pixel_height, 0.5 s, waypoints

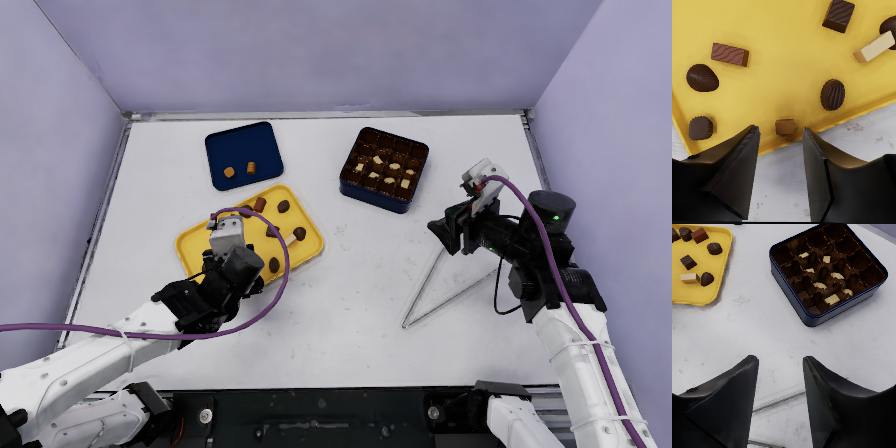R 185 595 300, -58 40 71, 78 2 63, 39. L -206 730 241, -11 71 70, 99 0 15, 36. Camera 803, -1 90 44, 100 1 0

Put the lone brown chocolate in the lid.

R445216209502504499500 L243273073501500501501
